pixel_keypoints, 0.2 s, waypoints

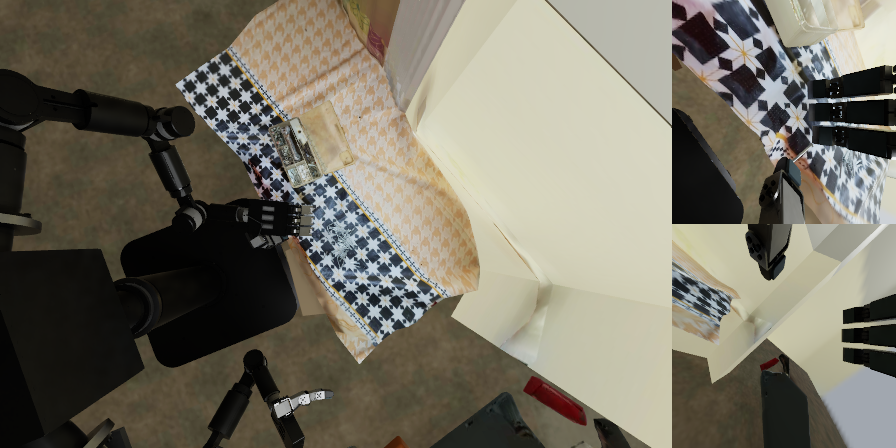R -5 512 983, 86 -32 40, -38 -92 7, 114, tips -112 -40 144, -161 -174 131, -136 -196 131, -109 -214 123. L -139 25 1187, 16 6 99, 84 -53 -10, 38, tips -111 64 132, -109 112 126, -82 127 125, -58 146 123. Camera 1200, 0 -4 -100

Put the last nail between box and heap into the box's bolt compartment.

R458818500508817500489746500t500500500i501501500m501501500r500500500 L450502486467499487454511487t500500500i500500500m500500500
